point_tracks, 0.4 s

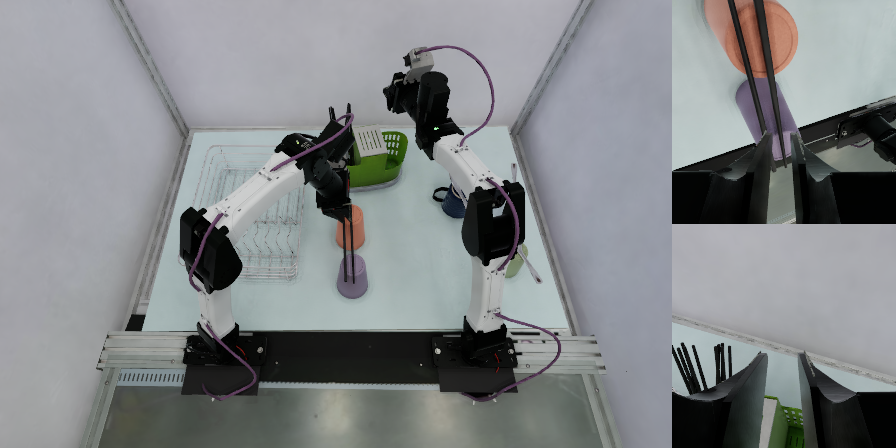R 146 -357 974, -37 -76 53, 93 -28 25, 23. L 22 -21 893, 38 33 87, 93 -13 -35, 14. Camera 960, -2 -50 -86
0: (413.1, 116.3, 0.910)
1: (383.8, 90.2, 0.969)
2: (398.5, 87.2, 0.979)
10: (325.3, 195.6, 0.789)
11: (351.8, 214.4, 0.887)
12: (338.7, 216.3, 0.899)

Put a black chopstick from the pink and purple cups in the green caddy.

0: (413.1, 116.2, 0.910)
1: (383.9, 90.3, 0.969)
2: (398.4, 87.2, 0.979)
10: (329.2, 201.5, 0.804)
11: (349.2, 224.0, 0.904)
12: (336.4, 225.8, 0.911)
